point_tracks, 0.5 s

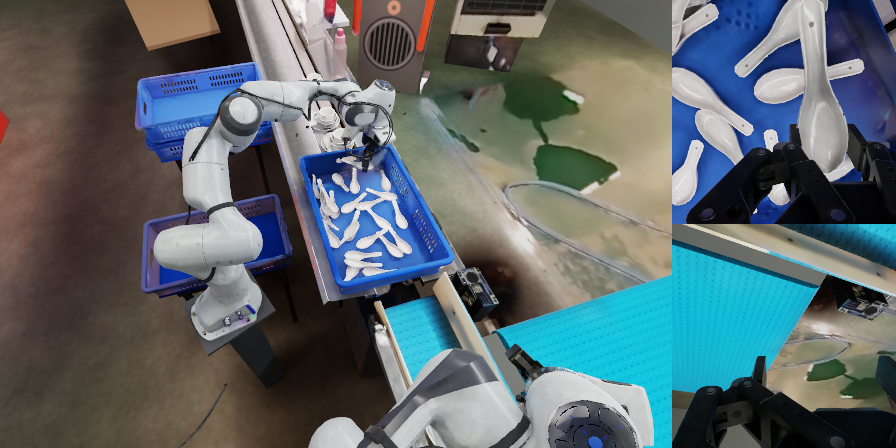R 368 277 599, 42 25 87, -59 -65 47, 88. L 118 -228 1338, -10 61 79, 28 -74 61, 41. Camera 1051, 0 -59 -81
0: (554.9, 394.2, 0.494)
1: (573.7, 409.8, 0.573)
2: (519.0, 356.1, 0.625)
10: (371.7, 141.4, 1.243)
11: (367.7, 160.9, 1.356)
12: (364.2, 170.9, 1.319)

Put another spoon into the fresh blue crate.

10: (377.9, 149.1, 1.285)
11: (373.5, 169.6, 1.390)
12: (372.5, 173.1, 1.378)
